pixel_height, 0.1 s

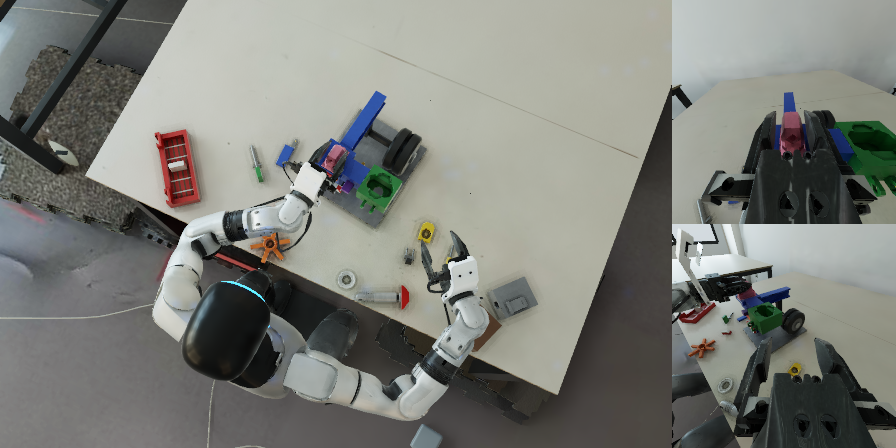R 202 1176 245, -29 20 94, 96 0 30, 57. L 2 1188 437, 54 1 84, 84 3 -54, 36. Camera 1398, 0 97 23, 100 0 0

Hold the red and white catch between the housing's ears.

R438240222500500500501 L333157211499501500501
